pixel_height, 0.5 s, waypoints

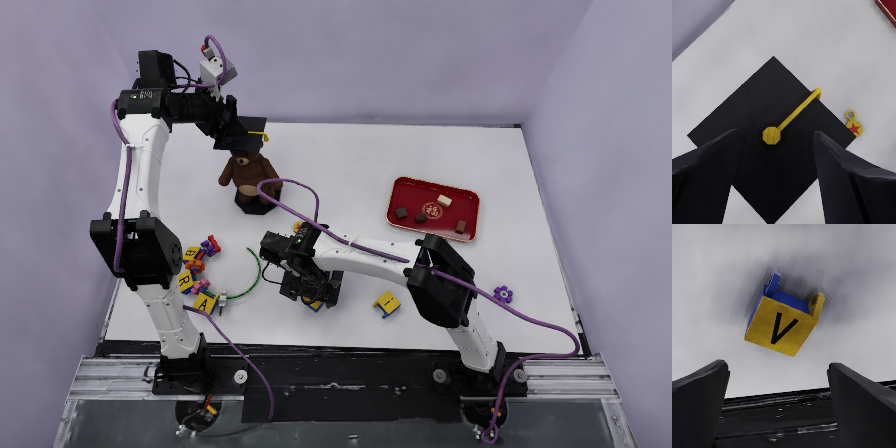R -54 893 337, 4 98 18, 98 -1 -21, 69. L -219 655 654, 66 51 55, 65 -3 -76, 54. Camera 949, 0 86 52, 100 0 0

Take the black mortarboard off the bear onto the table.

R312298056500500500501 L238128273503499501499
